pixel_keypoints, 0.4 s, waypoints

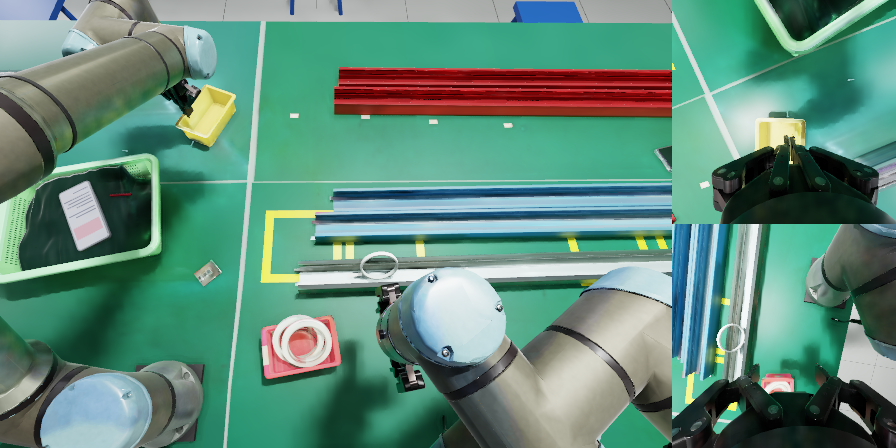R 87 189 547, -2 38 92, 18 91 -37, 88. L -371 -286 826, -2 38 92, -93 -33 12, 4. Camera 755, 2 -38 -93

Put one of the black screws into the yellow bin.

R568662500545624498561720502 L337276505356331504361333505
